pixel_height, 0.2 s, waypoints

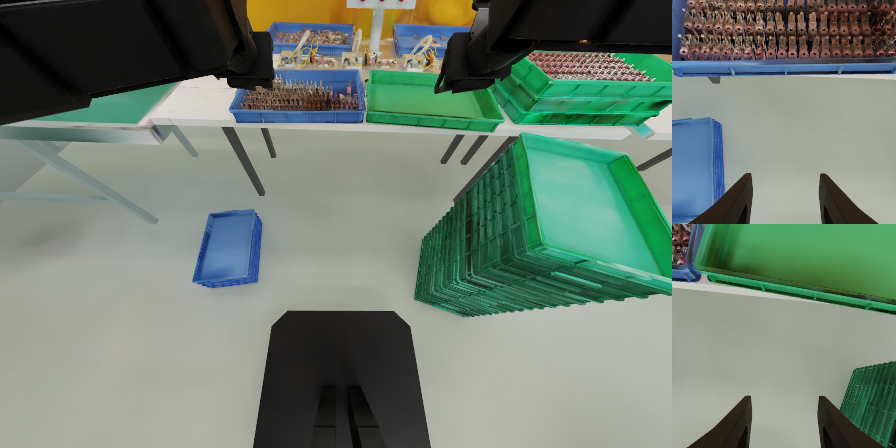R 233 196 443, -4 79 61, 100 1 6, 35. L -157 198 454, 0 77 64, 100 0 0, 35. Base. Camera 379, 0 87 50, 100 0 0

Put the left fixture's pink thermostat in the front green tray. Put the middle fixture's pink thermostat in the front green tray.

R447088182499499499499 L262084181 B501500500
